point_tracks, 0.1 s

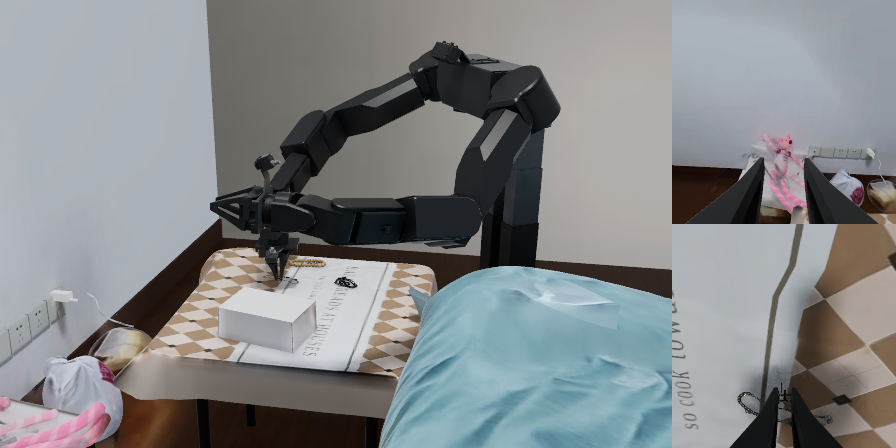R -142 129 1980, 1 93 36, -100 -2 8, 10. L -218 -37 1480, -98 -11 15, 18 -34 92, 30. Camera 832, 0 -94 -34
0: (277.1, 230.8, 1.936)
1: (284.9, 275.6, 1.978)
2: (273.1, 275.4, 1.981)
10: (281.7, 211.0, 1.462)
11: (223.2, 200.1, 1.502)
12: (214.9, 208.5, 1.457)

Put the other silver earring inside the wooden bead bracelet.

0: (282.2, 223.1, 1.960)
1: (288.6, 267.6, 2.003)
2: (277.7, 267.7, 2.002)
10: (281.7, 210.9, 1.462)
11: (223.3, 200.0, 1.503)
12: (214.8, 208.5, 1.456)
